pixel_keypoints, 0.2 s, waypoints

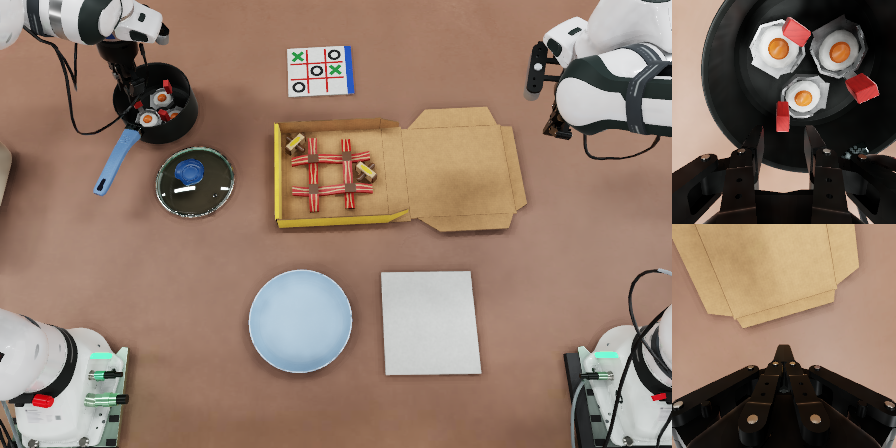R 403 -177 981, 3 35 94, 24 -91 33, 0. L -443 -284 1121, -16 48 86, 63 73 -29, 36. Camera 1032, -1 -36 -93

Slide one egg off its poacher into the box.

R739303500713363501714354499 L290251527306324525294302523
